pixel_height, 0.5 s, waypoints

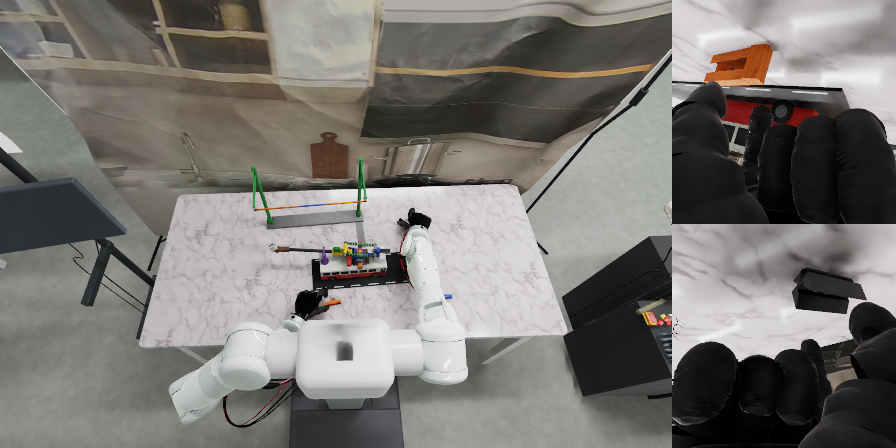R 272 1332 831, -53 70 48, -70 -4 -71, 39, tips -5 -137 201, -11 -173 192, -12 -132 120, 20 -127 119, 24 -145 107. L -67 1336 474, 80 57 17, -20 -1 98, 29, tips -14 139 209, -8 170 195, -15 134 118, 3 130 110, 11 131 104. Camera 1382, -2 85 52, 100 2 0

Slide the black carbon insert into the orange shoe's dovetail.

R406224018502500500499r500500500 L327304019500500500493t503503498i502497498r500500500
